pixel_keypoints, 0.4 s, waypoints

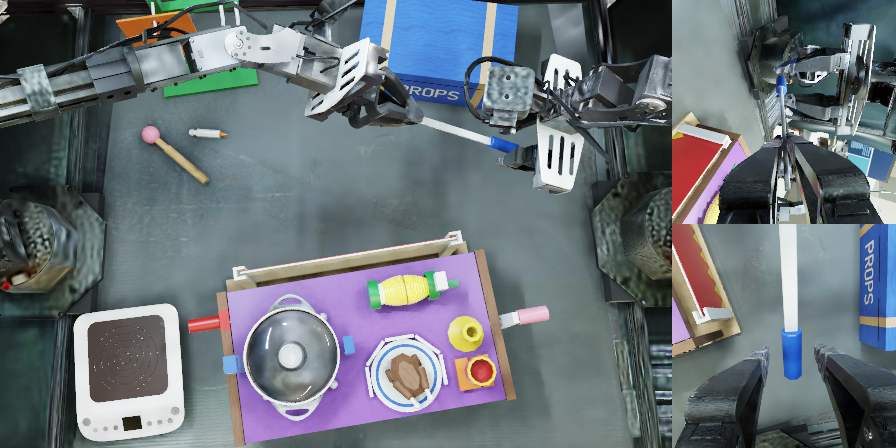R 213 -98 770, -41 12 90, 15 -97 20, 34. L 90 -126 719, 89 22 40, 43 -12 -90, 2. Camera 949, -1 -21 -98

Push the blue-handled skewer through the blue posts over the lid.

R741345503667395507669373498 L484294501580337504572343498
